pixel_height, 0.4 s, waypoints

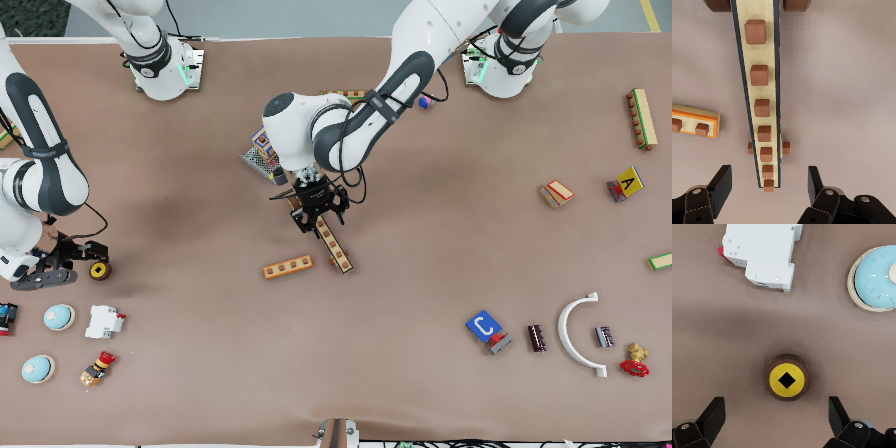R -640 969 262, 3 100 0, -98 3 -18, 86. L -34 934 337, 25 89 -38, 86 -2 51, 66. Camera 1038, -2 94 35, 100 2 0

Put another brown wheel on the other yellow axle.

R088265066500501503499 L326229101498501502499
